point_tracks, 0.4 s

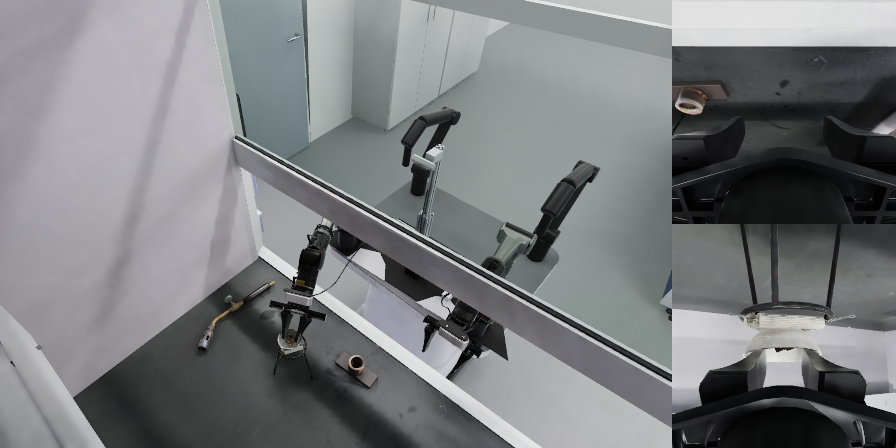R -124 308 1112, -25 94 -25, 96 20 -20, 31. L 278 357 1080, -38 89 24, 75 45 -48, 83. Camera 1155, 0 -73 -69
0: (302.7, 293.4, 1.143)
1: (282.4, 333.8, 1.117)
2: (299.8, 338.5, 1.107)
10: (460.7, 319.9, 1.051)
11: (457.5, 369.5, 1.056)
12: (423.7, 346.0, 1.105)

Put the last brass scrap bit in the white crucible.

0: (302.9, 288.0, 1.132)
1: (282.4, 328.6, 1.105)
2: (299.6, 333.2, 1.094)
10: (460.7, 320.0, 1.051)
11: (457.5, 369.5, 1.056)
12: (423.6, 345.9, 1.105)
